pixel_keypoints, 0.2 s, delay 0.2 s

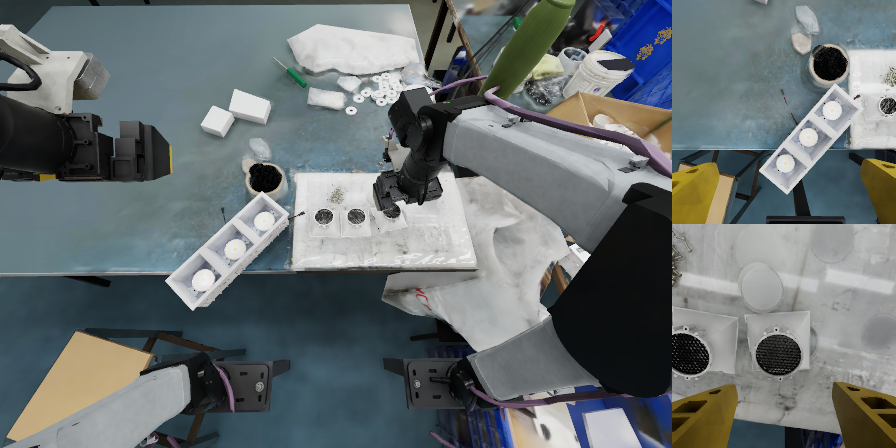R 138 -50 547, -2 31 95, 97 -21 9, 63. L -276 -78 322, -2 -2 100, 100 -2 2, 94. Camera 556, 0 -44 -90

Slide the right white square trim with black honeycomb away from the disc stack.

R577431539544476529575466531
